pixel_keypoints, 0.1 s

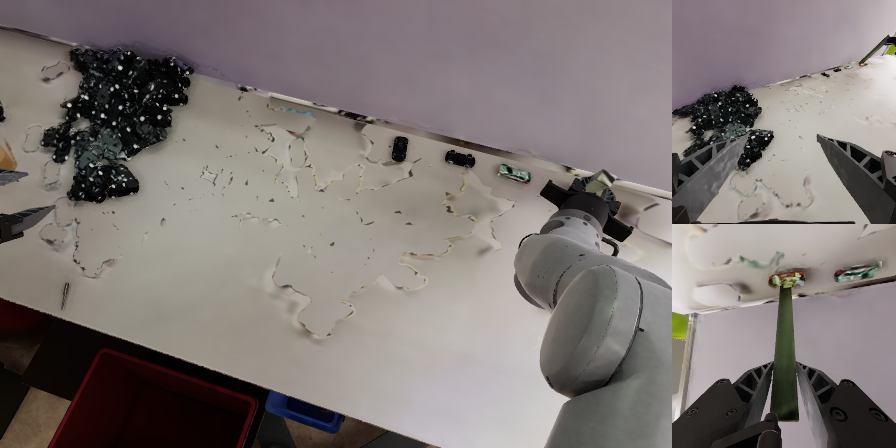R 443 -67 793, 57 -53 63, -80 -54 26, 24. L -478 -47 744, 58 -31 76, 72 63 -29, 83. Camera 848, 0 -43 -90

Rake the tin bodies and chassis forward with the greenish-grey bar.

R734519483757465490747456482
